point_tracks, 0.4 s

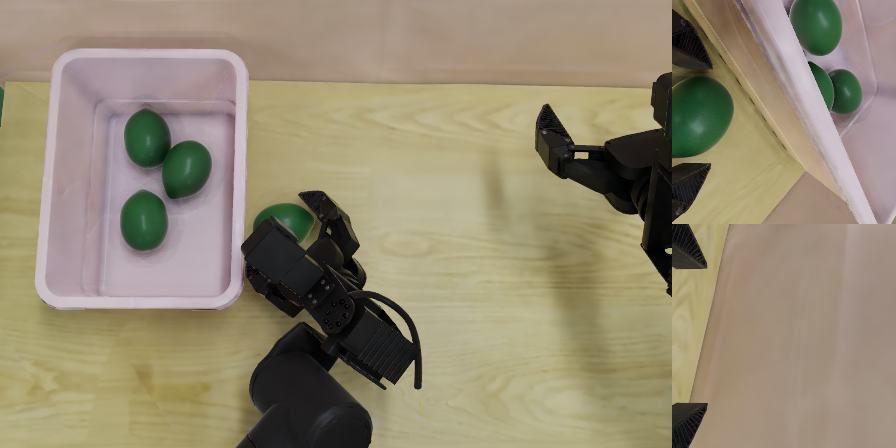R 266 -132 830, -15 -63 76, 98 -20 3, 108. L -66 2 970, -39 -44 81, 68 -73 -7, 84. Camera 971, 0 -22 -98
0: (651.4, 161.0, 0.739)
1: (537.0, 105.7, 0.828)
2: (659.4, 81.0, 0.832)
10: (318.9, 275.0, 0.873)
11: (310.3, 193.0, 0.966)
12: (251.1, 257.3, 0.973)

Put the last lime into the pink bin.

10: (319.0, 275.0, 0.873)
11: (298.8, 205.6, 0.968)
12: (262.7, 244.9, 0.972)
